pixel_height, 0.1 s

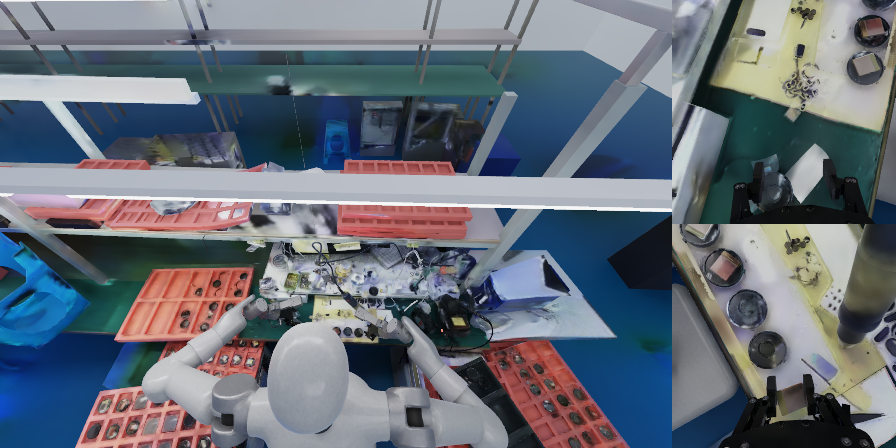R 134 1213 394, -38 87 31, 46 -11 88, 25. L -208 1220 458, 53 83 19, 30 4 -95, 56. Camera 1276, -1 76 65, 100 1 0

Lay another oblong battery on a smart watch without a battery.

R355329073506477499486 L288314056500499503501
